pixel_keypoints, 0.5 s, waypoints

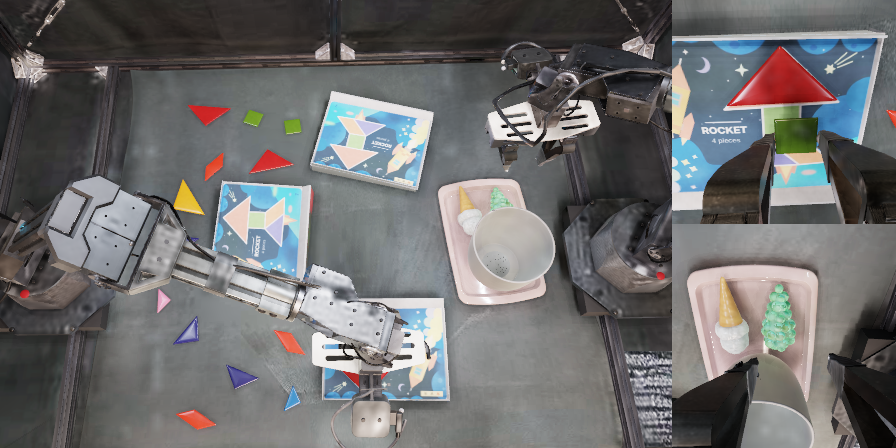R 291 -99 874, 2 39 92, 99 -11 3, 45. L 39 196 850, -5 36 93, -100 1 -5, 28. Camera 918, 0 -37 -93

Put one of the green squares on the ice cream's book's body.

R712340500665408500708401500 L538671504519693503544692502
